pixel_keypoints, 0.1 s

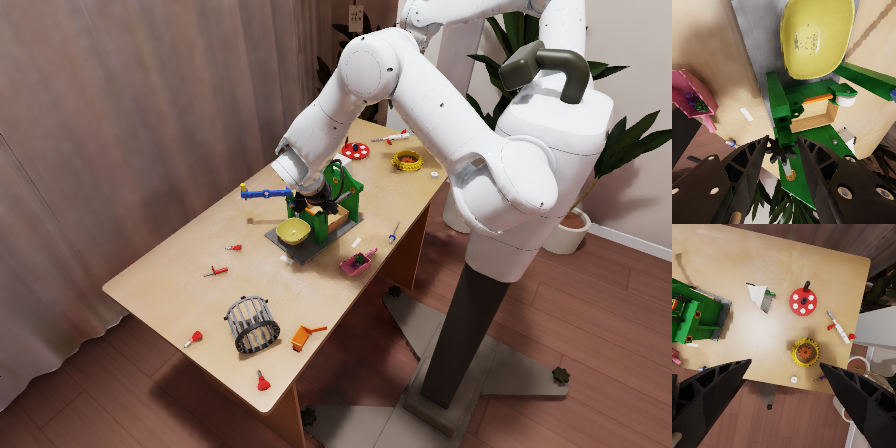R 199 -394 1228, -15 64 75, 43 -64 63, 87. L -19 -51 1099, 27 34 90, -61 -66 43, 37. Camera 856, 0 -72 -69

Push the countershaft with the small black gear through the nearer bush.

R573262500556327500567305500 L481445503492469496496476511
